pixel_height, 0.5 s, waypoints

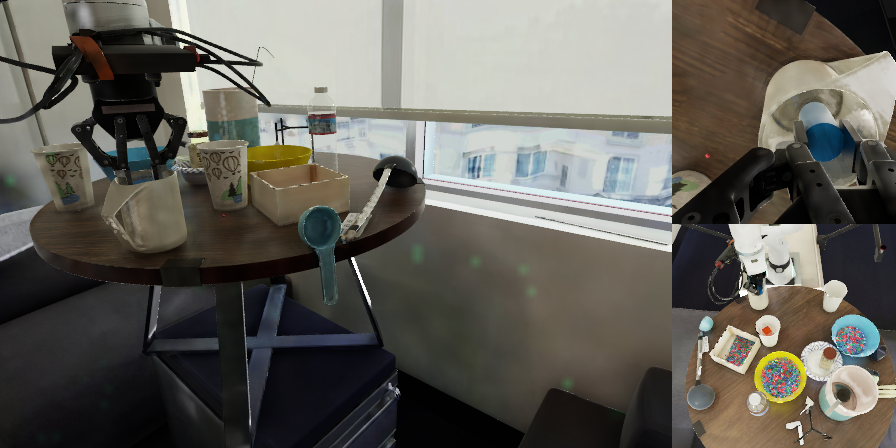R -270 142 535, -1 100 1, -88 -1 -47, 29. Camera 234, -1 36 93, 100 3 0

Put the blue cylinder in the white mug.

R148188087499499498515
